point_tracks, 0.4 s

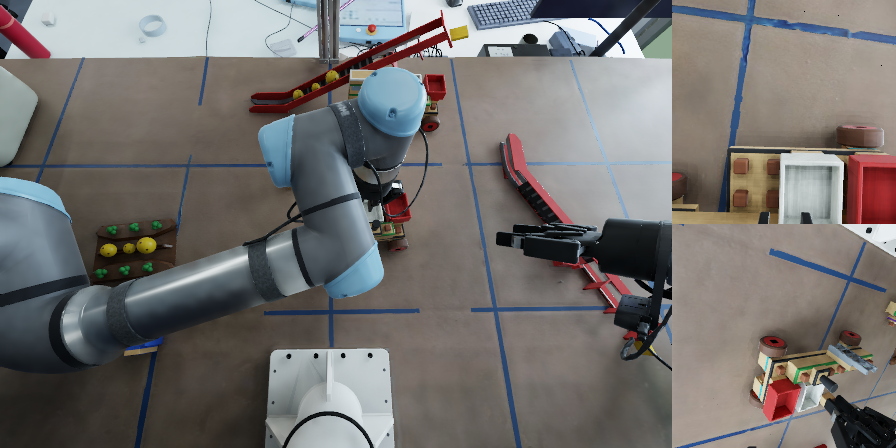R 286 17 464, -65 -10 75, -76 14 -63, 72. L 60 -38 605, -1 32 95, 99 -9 5, 24. Camera 699, 1 -32 -95
0: (609.1, 245.8, 0.373)
1: (518.3, 230.1, 0.493)
2: (497.8, 239.4, 0.434)
10: (371.0, 180.2, 0.491)
11: (373.8, 205.5, 0.606)
12: (353.5, 207.3, 0.604)

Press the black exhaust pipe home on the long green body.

0: (609.0, 245.8, 0.373)
1: (518.2, 230.1, 0.493)
2: (497.8, 239.4, 0.435)
10: (391.2, 191.3, 0.446)
11: (384.4, 217.4, 0.559)
12: (374.3, 217.3, 0.559)
